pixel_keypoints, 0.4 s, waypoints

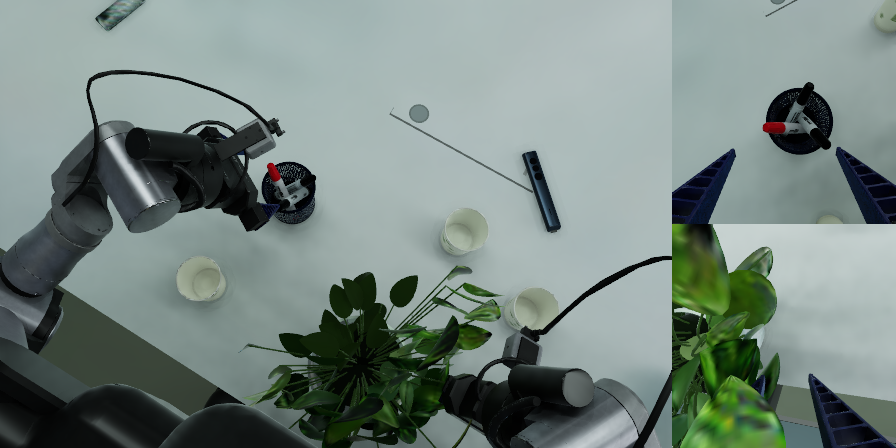R 172 258 822, -20 14 97, 84 53 10, 45. L -122 -72 921, 45 -7 89, 50 84 -19, 103. Camera 1032, 0 -23 -97

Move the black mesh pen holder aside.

R658799504599763502635794502 L375436502440487502405392503
